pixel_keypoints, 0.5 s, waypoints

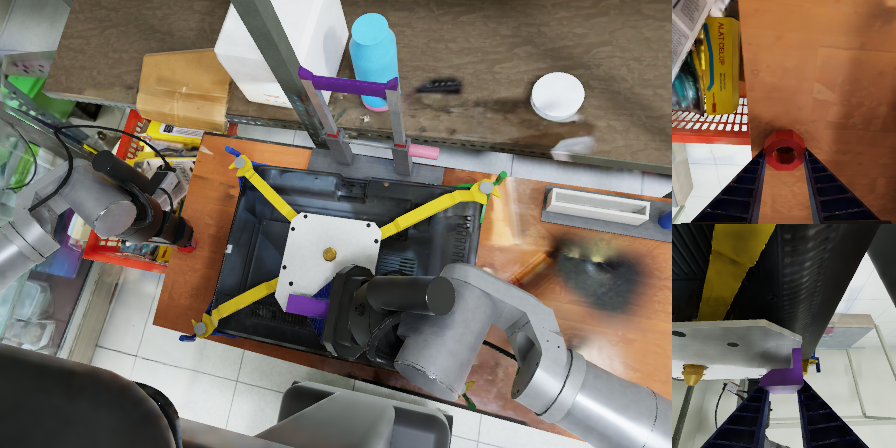R -31 128 689, -45 10 89, -19 96 -21, 28. L -312 39 939, 19 25 95, 97 9 -22, 38. Camera 854, -20 -25 -95

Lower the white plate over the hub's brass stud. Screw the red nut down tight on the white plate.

R520635517483616509480636518 L317508500355529504346527495
